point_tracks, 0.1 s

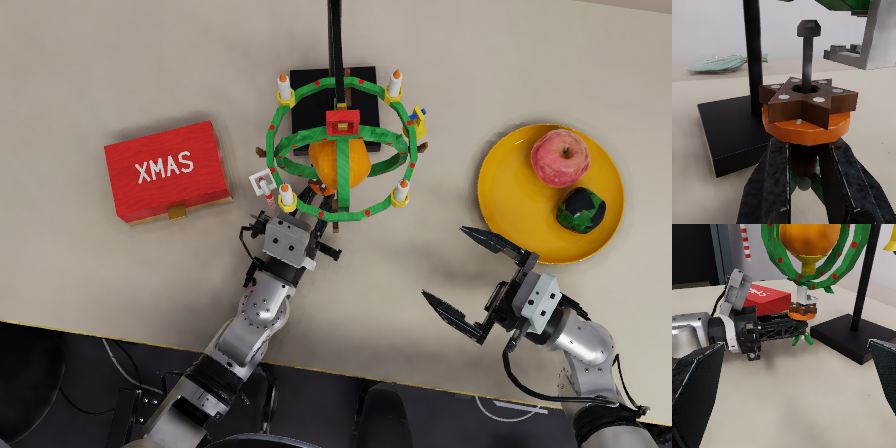R 127 45 711, -85 -53 5, 53 -83 19, 81. L -14 -48 801, 43 -89 14, 90 42 -12, 14. Camera 828, 0 -24 -97
0: (542.9, 322.2, 0.705)
1: (427.4, 302.6, 0.701)
2: (472.4, 226.8, 0.720)
10: (282.4, 271.7, 0.784)
11: (336.8, 191.2, 0.799)
12: (312.7, 180.3, 0.803)

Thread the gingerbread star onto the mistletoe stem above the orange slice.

0: (545.0, 324.1, 0.708)
1: (431.7, 299.3, 0.700)
2: (480.1, 225.4, 0.720)
10: (288.4, 266.8, 0.787)
11: (336.4, 183.7, 0.803)
12: (322.0, 177.4, 0.805)
